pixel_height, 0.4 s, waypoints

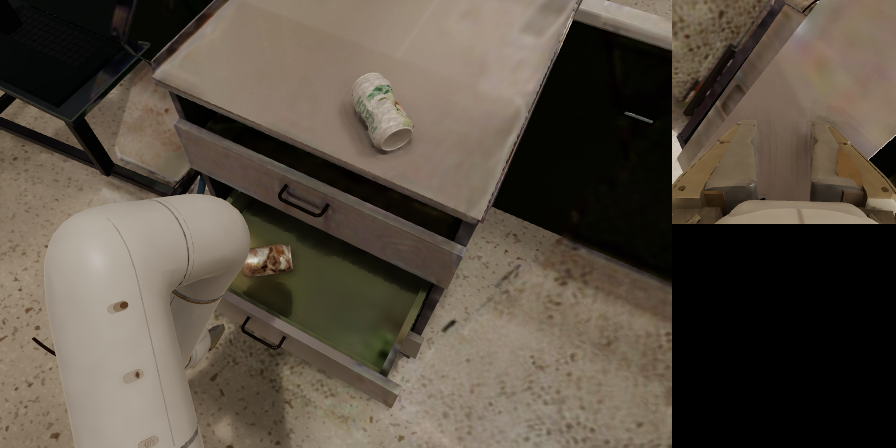R -255 968 340, 26 67 69, -34 -61 72, 41. Camera 1330, 0 86 50, 100 0 0

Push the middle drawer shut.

R222306362500500500499
